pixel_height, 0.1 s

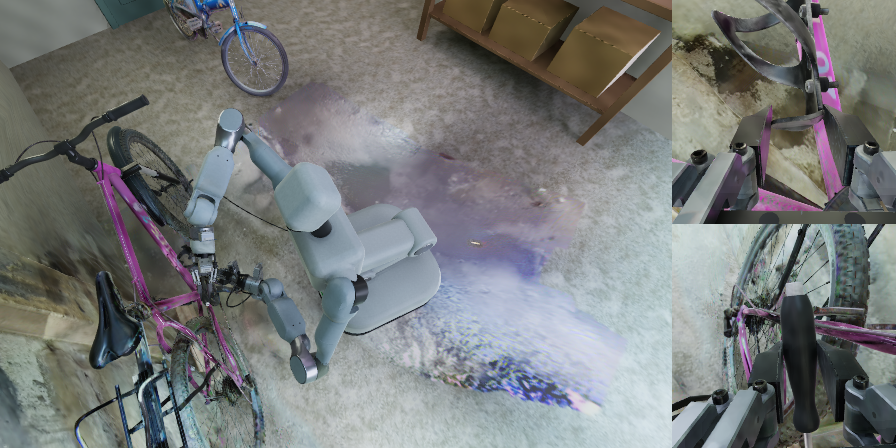R -453 1066 269, 0 54 -84, -84 -45 -30, 22. L -557 1245 425, -97 -14 21, 5 70 71, 33. Camera 1700, 0 89 46, 100 0 0

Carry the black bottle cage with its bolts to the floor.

R206300633501497500478 L210273441499502495488
